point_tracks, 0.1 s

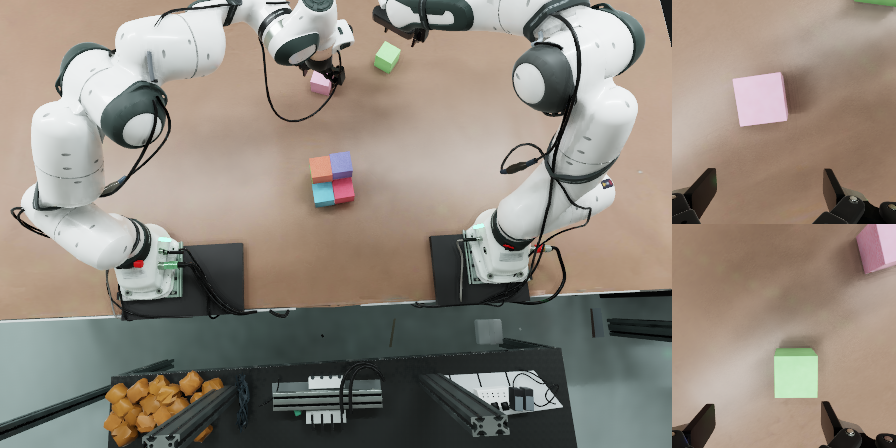R 192 -557 1214, 0 20 98, -85 -52 10, 89. L -49 -428 1207, -2 14 99, 91 41 -4, 88. Camera 1242, 0 -20 -98
0: (407.0, 9.2, 1.096)
1: (415.8, 46.6, 1.208)
2: (384.4, 29.3, 1.220)
10: (318.5, 58.0, 1.088)
11: (336.1, 87.3, 1.205)
12: (303.0, 72.8, 1.209)

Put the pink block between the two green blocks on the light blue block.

0: (406.9, 9.1, 1.096)
1: (415.8, 46.6, 1.208)
2: (384.3, 29.3, 1.220)
10: (322.9, 51.8, 1.113)
11: (340.8, 81.3, 1.228)
12: (306.8, 70.6, 1.234)
